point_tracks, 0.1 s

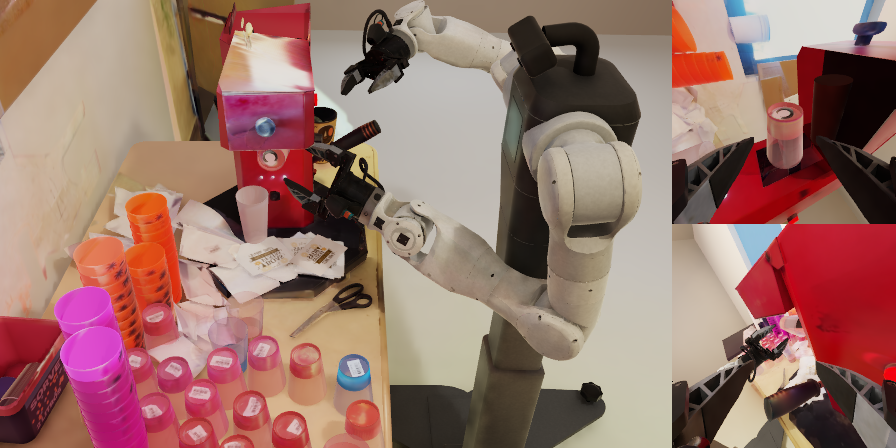R 51 -283 1382, -55 67 -49, -72 -7 69, 78. L -74 -116 1254, -86 -50 12, 38 -77 -51, 79. Camera 965, 0 -80 -60
0: (388.6, 60.5, 1.441)
1: (377.5, 89.8, 1.348)
2: (343.3, 92.9, 1.416)
10: (351.0, 194.8, 1.239)
11: (306.7, 142.8, 1.229)
12: (289.1, 184.5, 1.280)

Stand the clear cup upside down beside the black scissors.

0: (388.5, 60.4, 1.441)
1: (377.6, 89.7, 1.347)
2: (343.1, 93.0, 1.416)
10: (347.1, 192.3, 1.240)
11: (302.9, 140.1, 1.229)
12: (285.3, 182.2, 1.281)
